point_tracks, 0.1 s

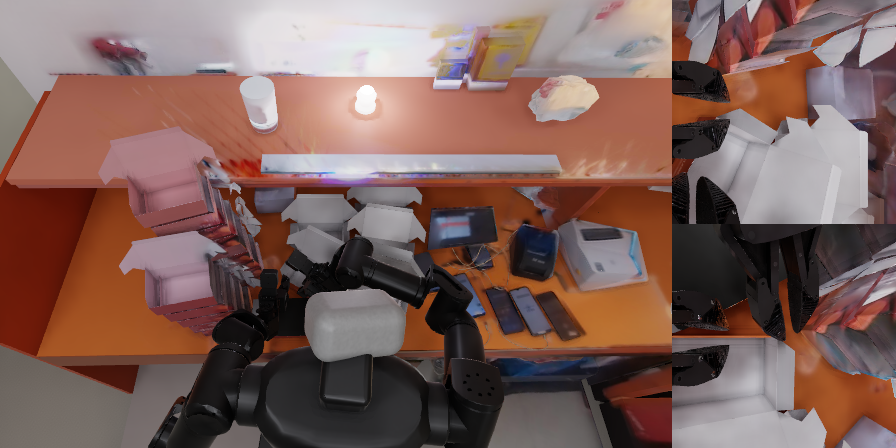R -111 208 1317, -41 22 89, 48 -77 42, 16. L -188 177 1326, 1 -39 92, 100 4 0, 18. Camera 1321, 2 -52 -85
0: (315.7, 283.6, 1.210)
1: (299.7, 291.4, 1.309)
2: (305.4, 282.2, 1.324)
10: (273.8, 297.2, 1.215)
11: (285.1, 277.4, 1.326)
12: (273.8, 277.0, 1.325)

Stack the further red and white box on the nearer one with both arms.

0: (315.2, 282.9, 1.211)
1: (299.1, 290.8, 1.310)
2: (304.8, 281.8, 1.325)
10: (274.1, 296.4, 1.220)
11: (285.5, 276.7, 1.331)
12: (273.8, 276.3, 1.331)
